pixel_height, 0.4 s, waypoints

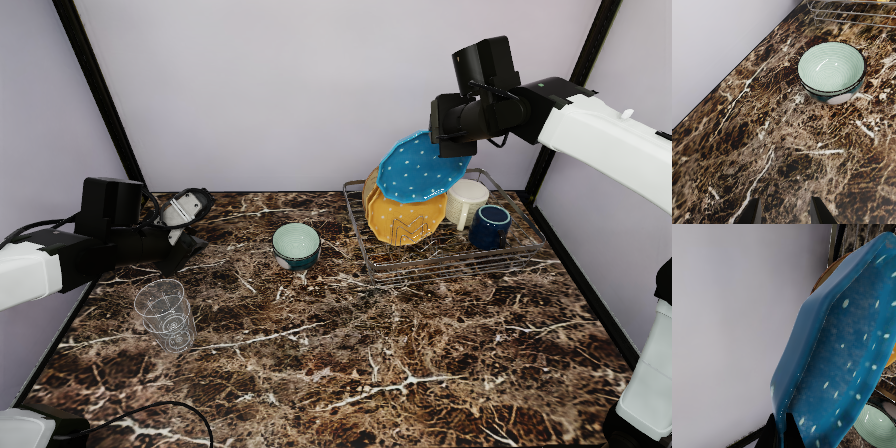R 185 324 645, -19 54 82, 8 84 -53, 5. L -259 476 510, 36 58 73, 70 35 -63, 31. Camera 667, 0 65 76, 100 0 0

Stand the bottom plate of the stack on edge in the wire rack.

R427143308493500498495 L196240192500500500501
